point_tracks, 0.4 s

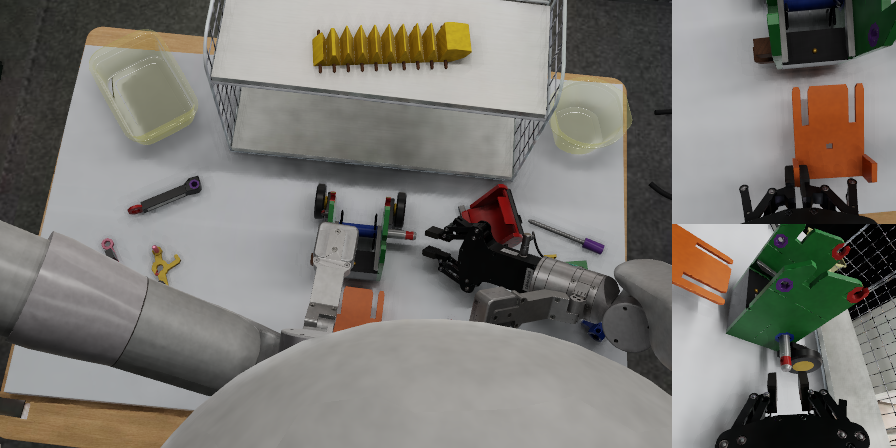R 128 25 1022, -83 -29 48, 8 -91 -41, 20. L -15 148 965, 4 3 100, 99 13 -4, 5. Camera 1021, 0 -32 -95
0: (525.6, 273.9, 0.964)
1: (434.7, 257.8, 1.030)
2: (438.9, 229.6, 1.014)
10: (317.6, 361.0, 0.845)
11: (333.7, 348.7, 0.964)
12: (313.3, 345.9, 0.965)

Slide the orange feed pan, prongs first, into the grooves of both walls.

0: (525.7, 273.4, 0.965)
1: (434.9, 257.1, 1.031)
2: (439.0, 229.3, 1.015)
10: (313.7, 351.9, 0.847)
11: (328.6, 339.1, 0.967)
12: (312.1, 337.2, 0.968)
